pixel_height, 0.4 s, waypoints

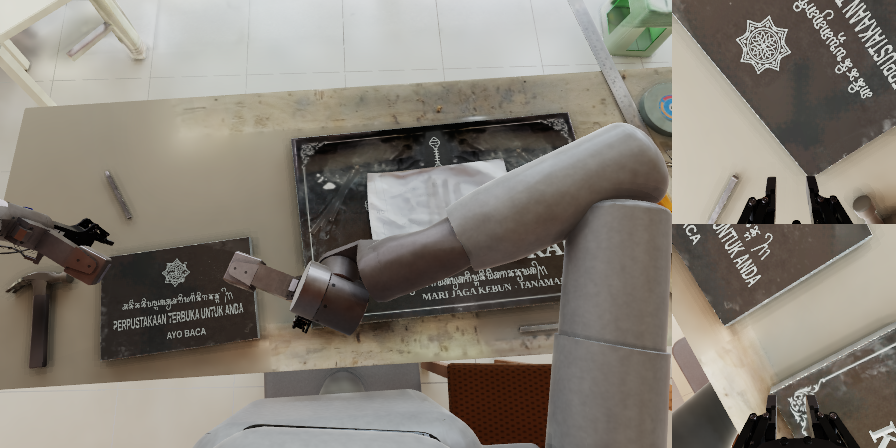R -70 763 52, -21 98 1, 39 8 92, 27. L -470 779 164, 16 99 0, -48 7 -88, 28. Camera 855, -2 96 26, 100 2 0

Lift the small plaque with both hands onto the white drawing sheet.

R284321084499504503501 L091253040501503502501
